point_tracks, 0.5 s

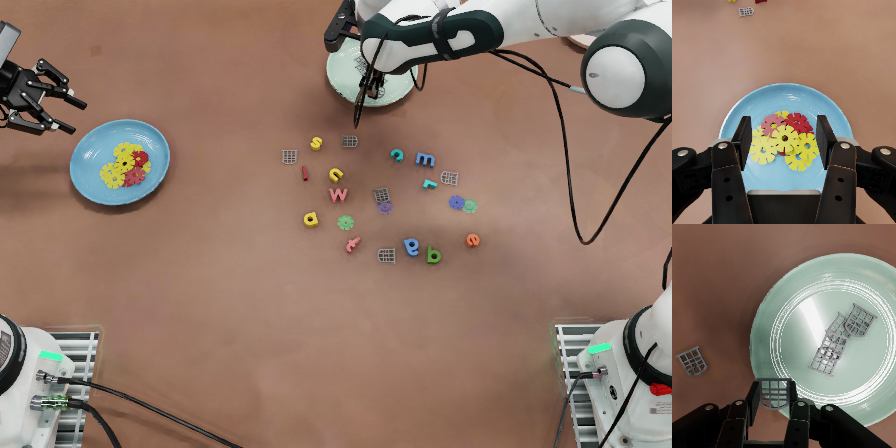R 83 -283 1253, 0 41 91, 41 -83 37, 31. L -476 -195 1099, 77 40 50, -20 89 -41, 53. Camera 1083, 0 -42 -91
0: (379.7, 49.0, 1.144)
1: (371.3, 97.3, 1.244)
2: (380.8, 78.8, 1.263)
10: (6.6, 83.1, 1.040)
11: (67.4, 133.8, 1.084)
12: (82.5, 101.3, 1.114)

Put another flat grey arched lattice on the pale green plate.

0: (373.5, 42.6, 1.194)
1: (368.8, 84.5, 1.299)
2: (371.9, 77.4, 1.307)
10: (6.7, 83.1, 1.040)
11: (67.3, 133.9, 1.084)
12: (82.6, 101.2, 1.114)
